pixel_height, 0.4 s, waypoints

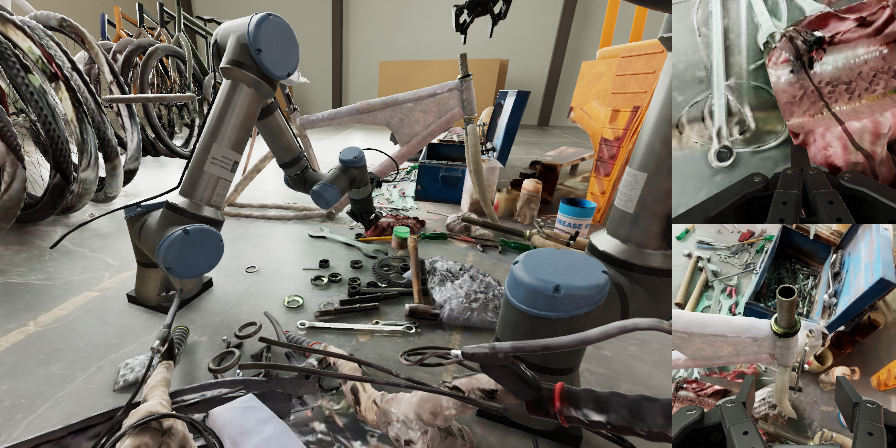R 380 -121 1039, 21 75 63, 97 -23 -5, 63. L 110 458 1085, 21 88 42, 89 0 -46, 0. Camera 477, 0 38 93, 100 0 0

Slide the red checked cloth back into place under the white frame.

R477037598500500500501 L372228019500500500500
